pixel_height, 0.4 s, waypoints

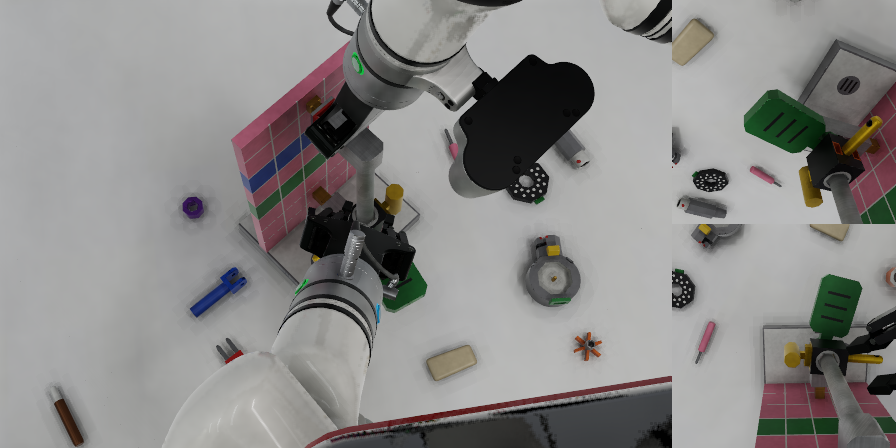R 7 579 302, -18 97 18, -72 0 -70, 24. L 25 641 246, 15 74 66, -95 -7 30, 30. Camera 831, 0 93 36, 100 0 0

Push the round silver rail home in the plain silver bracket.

R345130252500500500476 L366210164500466488501
